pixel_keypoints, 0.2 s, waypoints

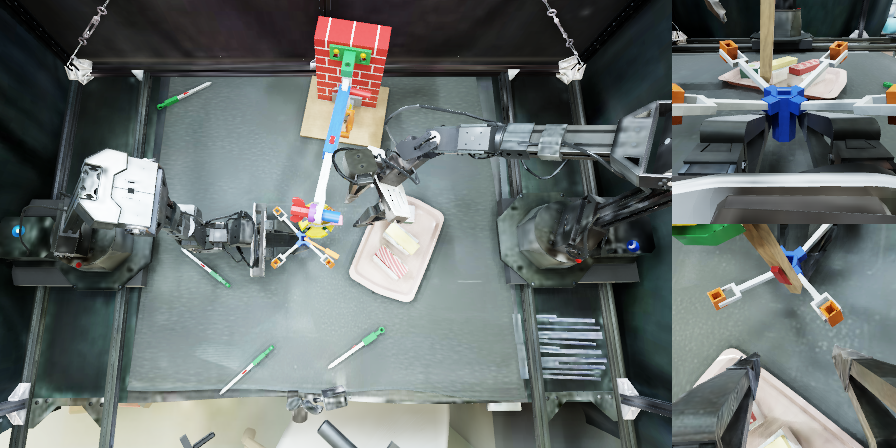R 35 -23 782, -62 50 60, -26 -85 45, 45. L -68 35 851, 99 3 10, -1 97 -23, 20. Camera 877, 1 -23 -97

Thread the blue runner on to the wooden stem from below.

R561429497523506496512460498 L410520505467530510467516504
